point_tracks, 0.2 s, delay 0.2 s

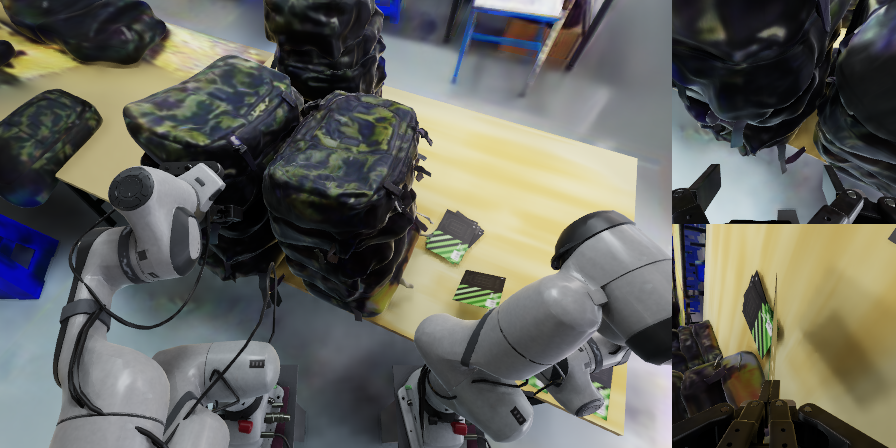R 491 268 1098, -17 -37 91, 10 91 39, 3. L -286 -15 871, 4 10 99, 100 -2 -4, 88. Camera 1250, -1 -53 -85
0: (522.2, 338.0, 0.988)
1: (497.4, 308.7, 1.093)
2: (496.8, 315.0, 1.102)
10: (196.9, 210.9, 0.752)
11: (240.1, 217.4, 0.869)
12: (196.0, 218.3, 0.874)

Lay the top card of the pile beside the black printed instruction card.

0: (530.8, 361.4, 0.951)
1: (504.9, 328.9, 1.057)
2: (504.4, 334.3, 1.065)
